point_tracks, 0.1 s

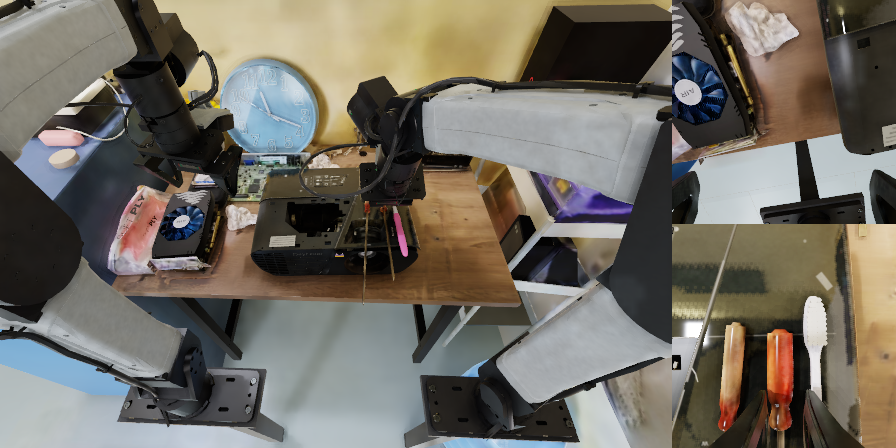R 93 -45 566, 4 29 96, 100 -3 -3, 23. L -217 -67 496, 3 59 81, 97 18 -16, 98. Camera 548, -2 -63 -78
0: (395.1, 170.6, 0.451)
1: (374.0, 200.3, 0.567)
2: (396.8, 199.5, 0.566)
10: (169.3, 120.3, 0.399)
11: (236.8, 189.1, 0.487)
12: (172.2, 178.0, 0.506)

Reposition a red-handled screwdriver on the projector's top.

0: (399.6, 135.0, 0.403)
1: (361.3, 170.9, 0.520)
2: (410.2, 170.2, 0.520)
10: (169.5, 120.3, 0.399)
11: (237.1, 189.0, 0.487)
12: (172.3, 177.8, 0.506)
